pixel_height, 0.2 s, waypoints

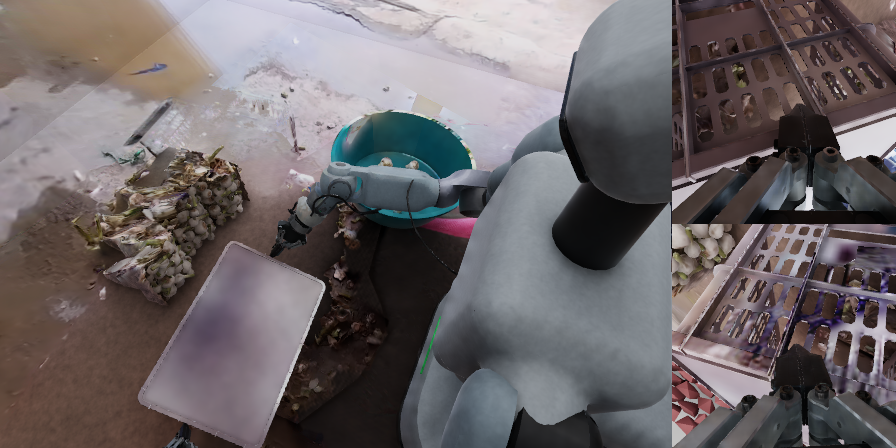R -186 893 436, -65 64 -41, 76 59 -28, 0. L -333 892 28, -29 70 65, -76 -58 28, 0. Camera 1145, 0 85 52, 100 0 0

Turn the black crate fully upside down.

R262261255496496501500 L180412255504502500500
